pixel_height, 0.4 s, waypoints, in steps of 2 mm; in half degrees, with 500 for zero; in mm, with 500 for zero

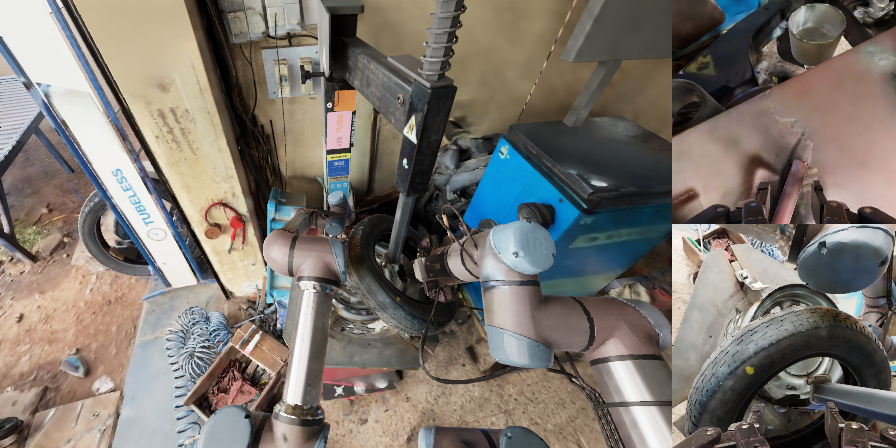R 204 573 386, -19 87 45, -17 -48 86, 52. L 105 1070 869, 33 94 -9, -37 4 -93, 37. Camera 1627, 0 72 69, 100 0 0

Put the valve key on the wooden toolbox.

R421272527500500500501 L358248274500500500499
